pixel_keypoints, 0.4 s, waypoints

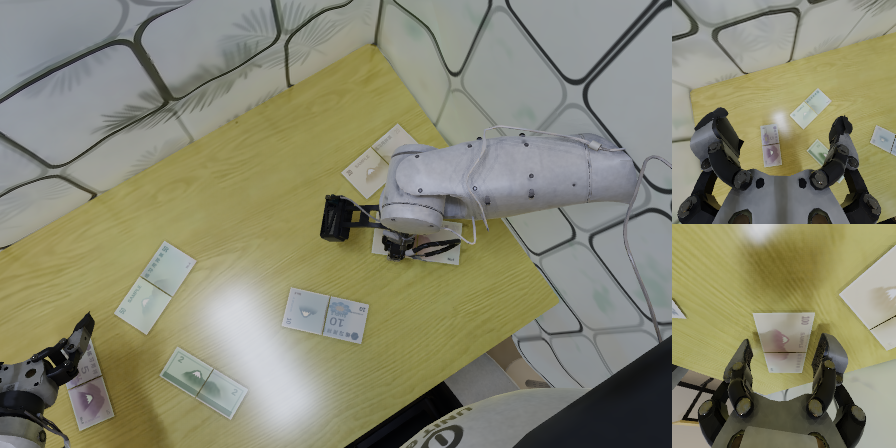R 102 15 914, -1 24 97, 15 -96 24, 87. L -382 135 690, -21 -61 76, 96 -26 6, 120. Camera 912, 0 -23 -97

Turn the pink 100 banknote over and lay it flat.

R568489516556557515563472513
